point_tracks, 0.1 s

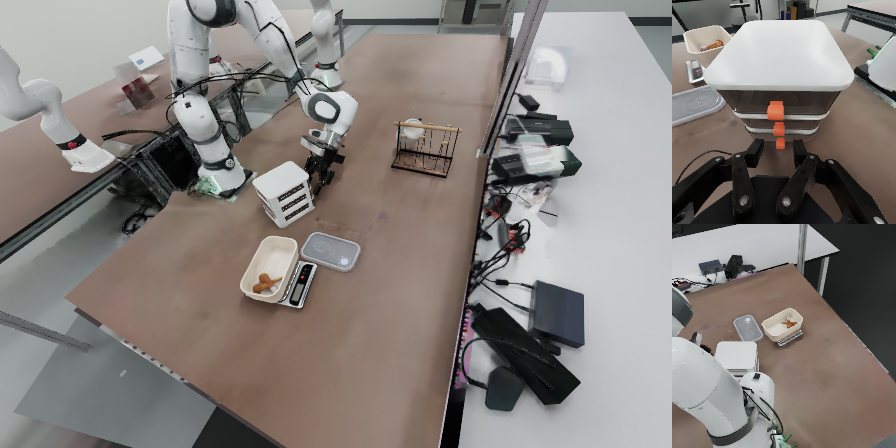R -99 -139 1058, -41 84 34, -63 -54 56, 47. Camera 744, -10 -64 -76
0: (323.0, 160.9, 1.017)
1: (316.0, 192.9, 1.040)
2: (306.1, 185.0, 1.077)

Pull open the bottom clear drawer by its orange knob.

0: (323.7, 162.3, 1.024)
1: (316.4, 193.9, 1.049)
2: (306.7, 185.7, 1.086)
